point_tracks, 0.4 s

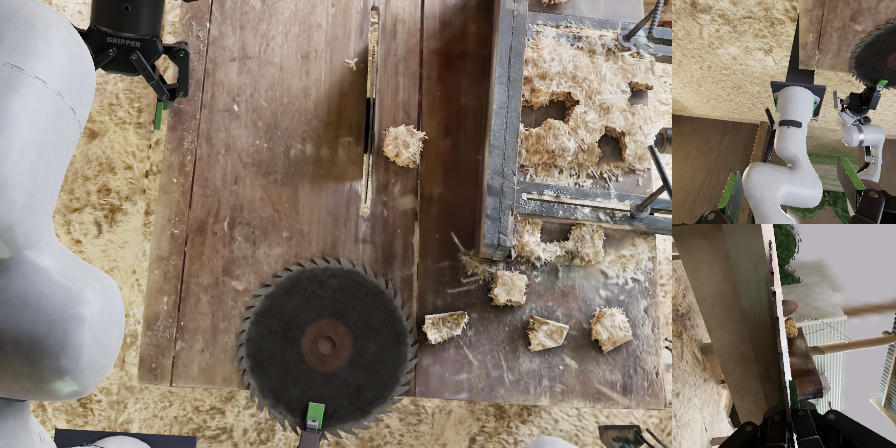R -30 278 1182, 17 -94 30, 1 -30 -95, 4. L -254 -118 921, -23 84 50, 96 12 25, 87. Camera 1215, 0 -28 -96
0: (301.1, 496.1, 1.146)
1: (315.8, 412.3, 1.194)
2: (315.6, 411.1, 1.171)
10: (126.5, 21.1, 0.861)
11: (163.0, 128.2, 0.934)
12: (67.3, 114.2, 0.907)

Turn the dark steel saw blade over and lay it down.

0: (302.8, 492.8, 1.146)
1: (318.0, 409.3, 1.201)
2: (317.3, 407.5, 1.157)
10: (126.7, 21.1, 0.861)
11: (163.1, 128.3, 0.934)
12: (67.1, 114.1, 0.907)
